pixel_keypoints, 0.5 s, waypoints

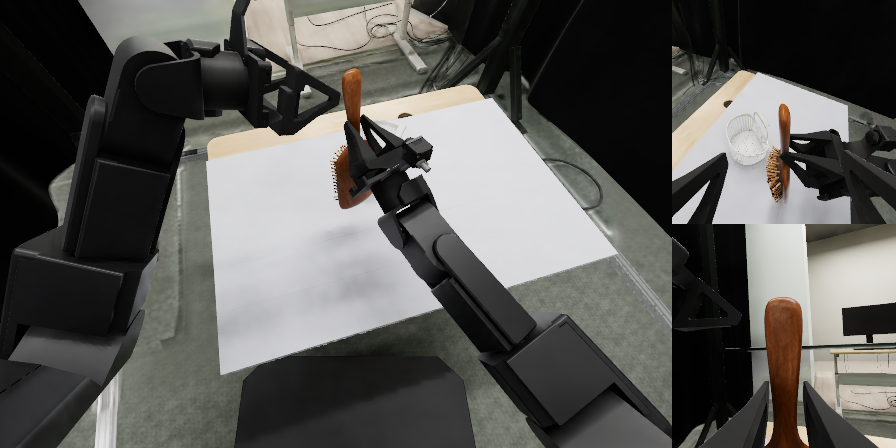R 32 -145 445, -48 -87 5, 84 -45 31, 26. L -31 -172 372, 82 -21 54, 54 59 -60, 91. Base. Camera 572, -2 -49 -87

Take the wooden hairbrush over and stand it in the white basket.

R560459500515359509526351491 L415285565521310585487281531
